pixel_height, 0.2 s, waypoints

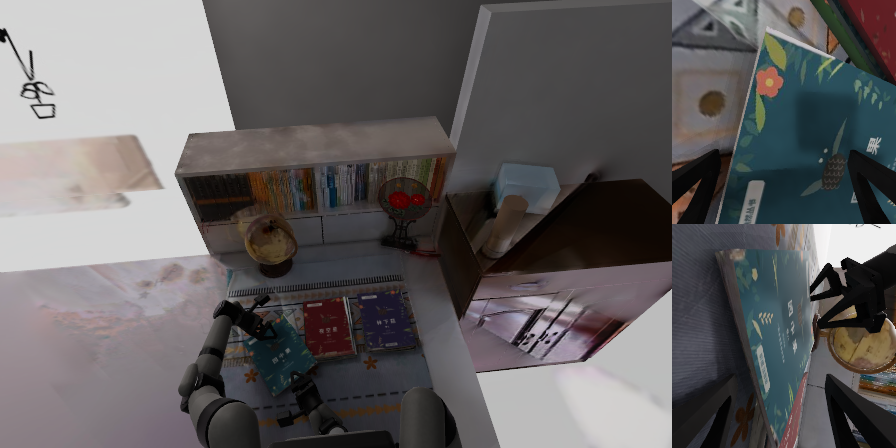R -157 1160 432, -56 31 77, -18 -95 25, 62. L -275 1168 608, 58 81 3, 66 -45 -60, 89. Camera 1204, -2 71 70, 100 3 0

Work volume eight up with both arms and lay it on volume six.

R293376045500500500499 L268331037500500500499
